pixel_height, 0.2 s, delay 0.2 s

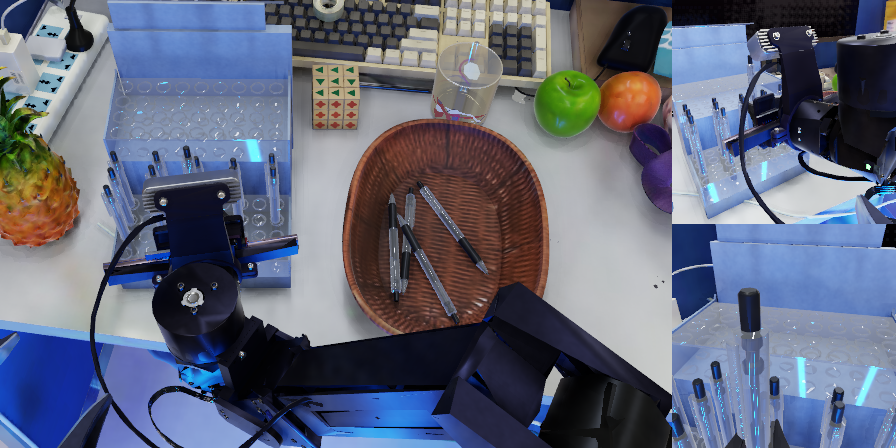R -111 578 409, -20 10 97, 98 0 20, 9. L -195 539 211, 52 2 85, 85 1 -52, 88. Camera 724, 3 83 55, 100 -4 0

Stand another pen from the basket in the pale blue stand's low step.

R190189149503501501491 L051376186500500500500
